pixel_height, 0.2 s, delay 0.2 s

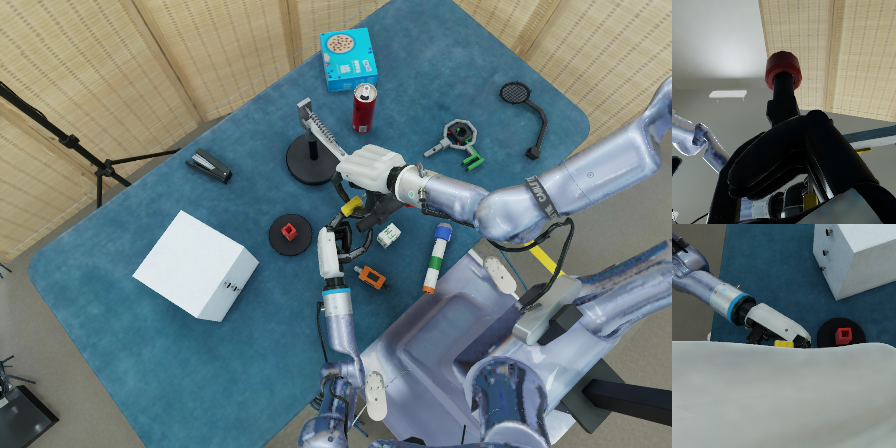R 29 655 239, -42 77 -49, -67 10 74, 15, tips -21 96 108, -42 108 136, -31 76 72, -48 78 65, -63 79 55. L 65 758 235, 79 -33 52, -57 -9 81, 27, tips 9 95 113, 31 117 139, 29 79 84, 44 75 72, 59 76 62. Camera 920, 0 96 30, 100 0 0

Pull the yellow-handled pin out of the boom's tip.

R382167289500464491485t500500500 L365224161500500500473i500500500m500500500
